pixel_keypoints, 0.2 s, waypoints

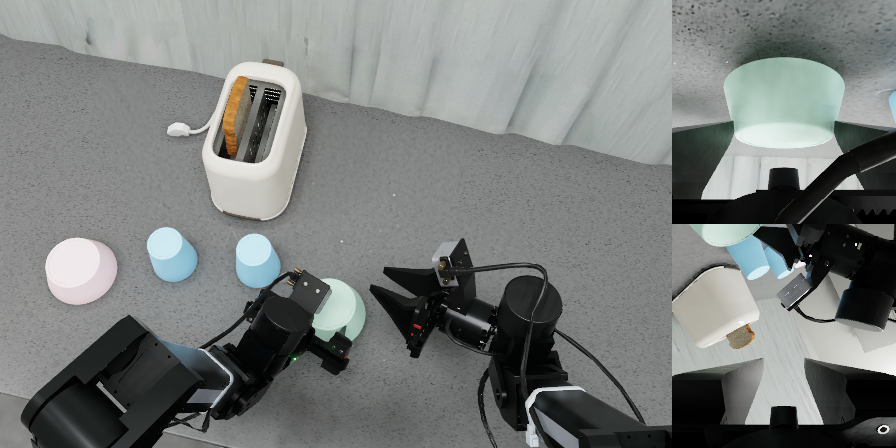R 64 76 802, -87 -37 32, -48 48 -74, 40. L -27 144 953, 43 -20 88, -84 -46 30, 82. Camera 991, 2 -41 -91

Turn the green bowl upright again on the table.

R636646500559569502538608498 L439663472461600474513635464
